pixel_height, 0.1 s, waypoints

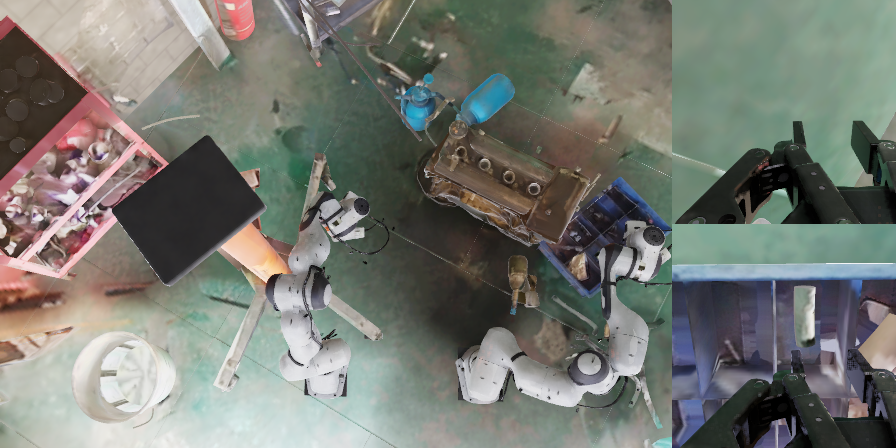R 821 2388 391, 0 100 -1, -78 -1 -63, 37. L -288 2494 577, -48 88 7, -86 -45 -23, 40. Camera 2567, -10 97 22, 99 10 0

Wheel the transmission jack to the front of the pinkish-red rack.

R618254178500500500499 L328216072500501500501
